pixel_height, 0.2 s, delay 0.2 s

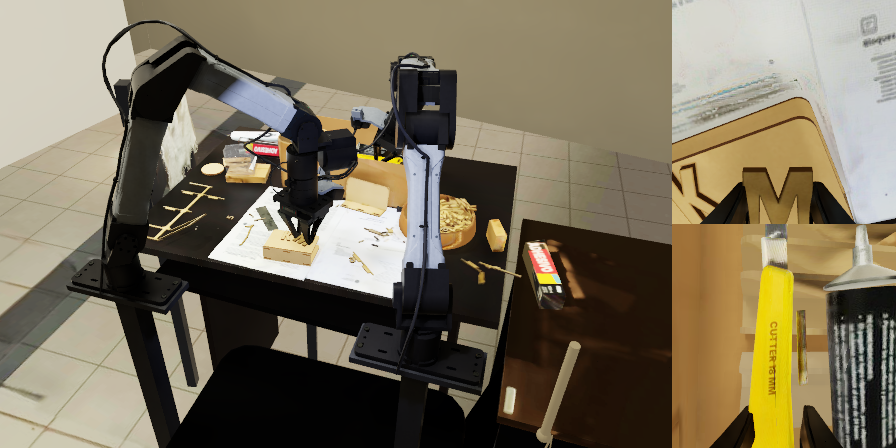R 101 617 1151, -32 91 25, 28 -16 94, 21. L -64 666 917, -1 100 0, 81 1 -59, 29. Camera 712, 0 57 82, 100 0 0

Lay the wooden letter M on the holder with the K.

R380157096500500500515 L304237042500500500513
